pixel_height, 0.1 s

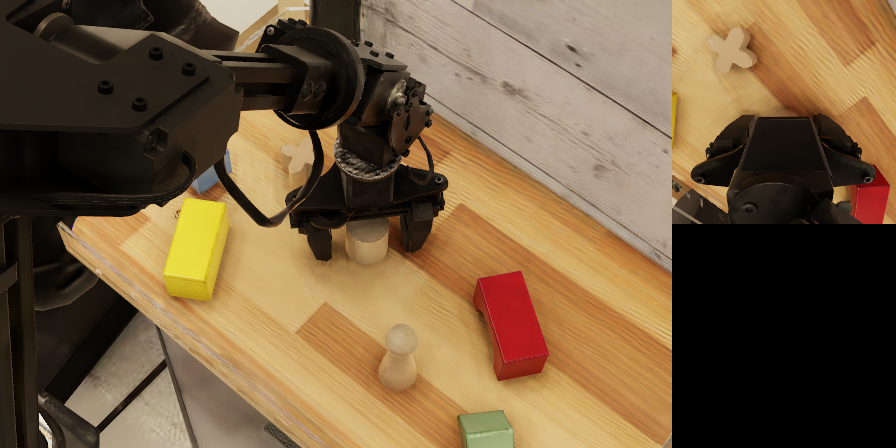R 20 620 359, 1 100 1, 99 -1 13, 50. Camera 637, 0 86 51, 100 0 0

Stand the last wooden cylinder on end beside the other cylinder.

R368223026501500500500
